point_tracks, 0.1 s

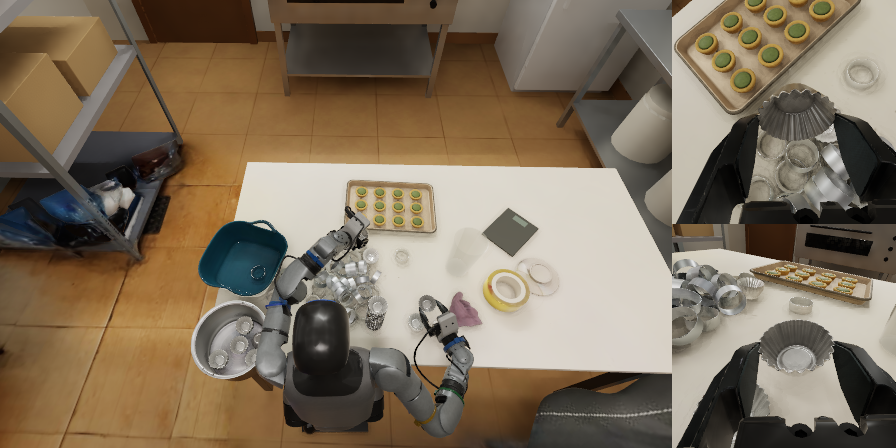R 281 250 1098, -38 -70 60, 91 -40 12, 51. L 75 32 1139, 49 -13 86, 68 68 -28, 52. Camera 1123, -1 -56 -83
0: (451.9, 342.4, 1.026)
1: (418.8, 311.8, 1.094)
2: (439.4, 301.9, 1.102)
10: (341.8, 240.8, 1.035)
11: (368.1, 242.1, 1.129)
12: (352.2, 226.3, 1.149)

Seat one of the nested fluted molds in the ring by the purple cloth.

0: (459.0, 353.0, 1.011)
1: (427.8, 320.1, 1.084)
2: (444.3, 313.2, 1.093)
10: (341.8, 240.8, 1.035)
11: (367.5, 241.5, 1.129)
12: (352.7, 226.9, 1.148)
